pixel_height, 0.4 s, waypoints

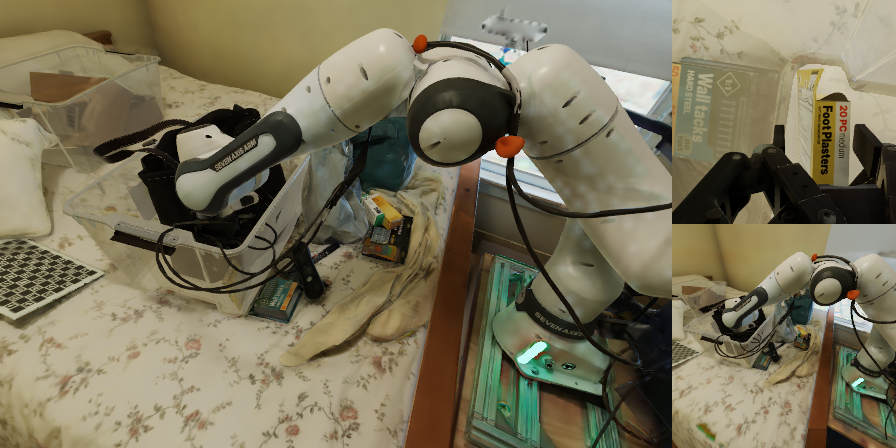R -195 624 522, 16 96 -23, -98 19 11, 54. Camera 689, 5 65 76, 100 -8 0

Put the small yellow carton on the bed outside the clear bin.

R233276062499498503499
